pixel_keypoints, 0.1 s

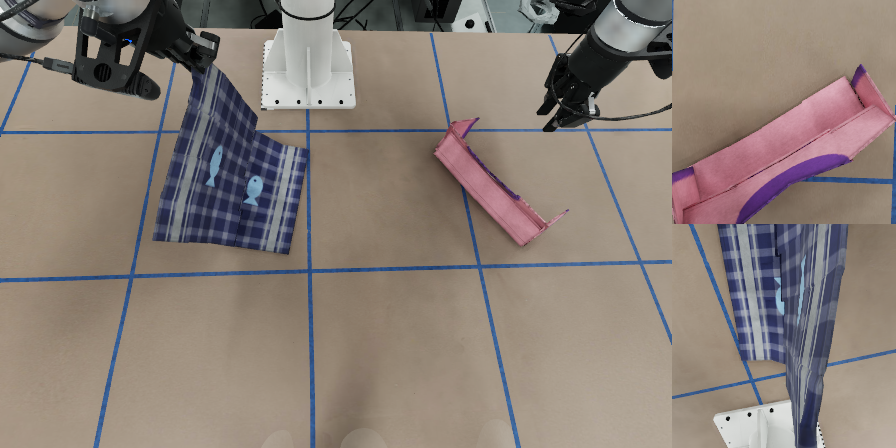R -207 -235 535, 6 -1 100, -97 -22 5, 11. L 392 -195 674, -5 41 91, 4 91 -41, 37. Camera 809, 5 -41 -91

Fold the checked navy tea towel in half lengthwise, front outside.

R280254668332303633321299632 L755265500
